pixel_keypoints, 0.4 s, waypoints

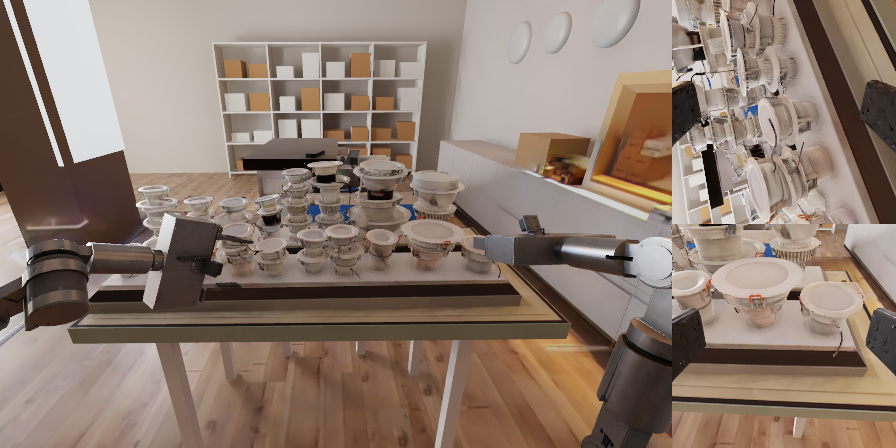R 345 38 667, -6 -2 100, 100 -2 6, 94. L -211 86 700, 58 13 81, -27 96 4, 94. Base. Camera 487, -1 -93 -38

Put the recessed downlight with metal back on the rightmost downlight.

R704534500638528500690526500 L352557498398595499411521498 B514513500
